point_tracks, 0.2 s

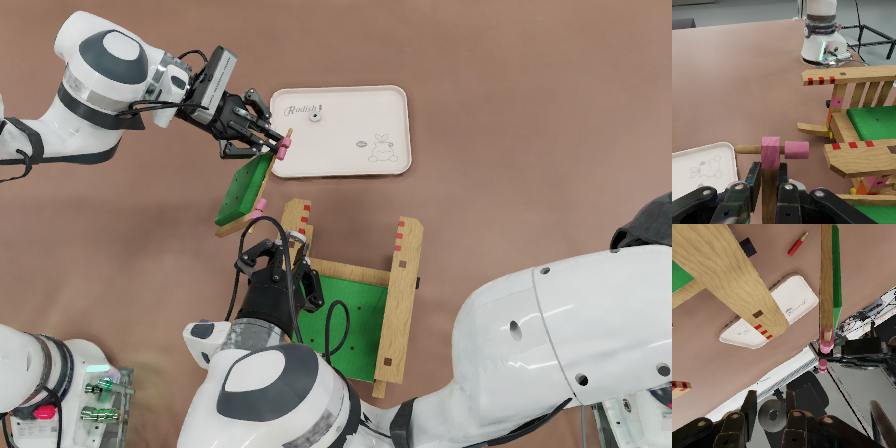R -63 30 778, 18 -64 75, -82 -52 -25, 25. L -101 -133 902, 81 41 41, -29 90 -32, 14. Camera 1034, -2 -35 -94
0: (270.8, 305.9, 0.688)
1: (305.8, 252.2, 0.783)
2: (280.3, 236.6, 0.772)
10: (213.1, 111.3, 0.852)
11: (273.8, 154.8, 0.896)
12: (280.3, 137.6, 0.907)

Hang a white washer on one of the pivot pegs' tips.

0: (236.3, 322.3, 0.706)
1: (268.3, 263.6, 0.798)
2: (256.2, 258.0, 0.795)
10: (213.1, 111.3, 0.852)
11: (275.1, 151.2, 0.899)
12: (278.9, 141.1, 0.905)
